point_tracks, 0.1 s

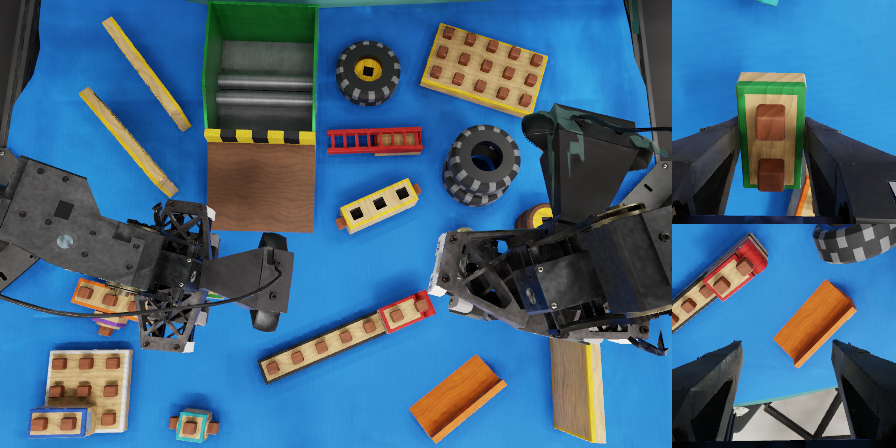R 146 65 462, -2 22 98, 97 25 -4, 45. L -162 69 613, -1 21 98, -11 97 -21, 30. Camera 681, 2 -21 -98
0: (560.3, 282.7, 0.345)
1: (465.1, 288.3, 0.463)
2: (537.9, 307.0, 0.461)
10: (166.7, 269.7, 0.496)
11: (194.4, 304.3, 0.608)
12: (201.3, 261.4, 0.618)

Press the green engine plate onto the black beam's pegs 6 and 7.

0: (560.3, 282.8, 0.345)
1: (464.8, 288.4, 0.463)
2: (538.1, 307.1, 0.461)
10: (207.5, 308.7, 0.474)
11: (234.4, 333.0, 0.586)
12: (233.0, 299.2, 0.595)
